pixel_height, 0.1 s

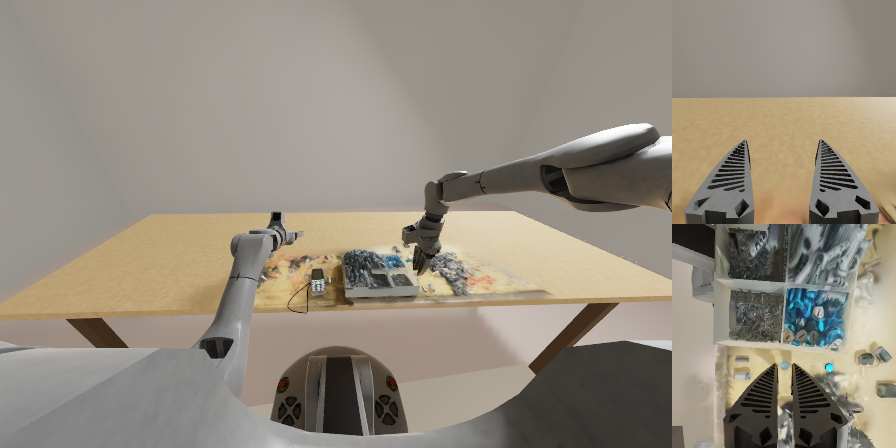R 339 530 583, 0 100 0, -12 0 99, 24. L -213 461 751, 0 45 89, 100 -1 1, 119. Base. Camera 554, 0 48 88, 100 -1 0

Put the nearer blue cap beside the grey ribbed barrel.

R417271021501500501499 L290233093500500500500 B500500500
